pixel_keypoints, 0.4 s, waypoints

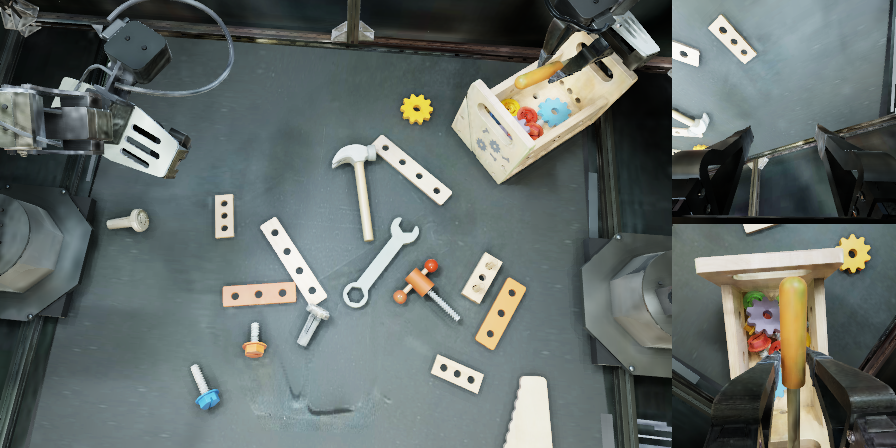R 298 -215 652, -38 48 79, -51 -82 25, 18. L -224 -113 603, 19 -13 97, -86 -50 10, 60. Camera 711, 0 -29 -96

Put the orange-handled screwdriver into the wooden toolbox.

R763206583702312574692294568 L266362500303348500354393500
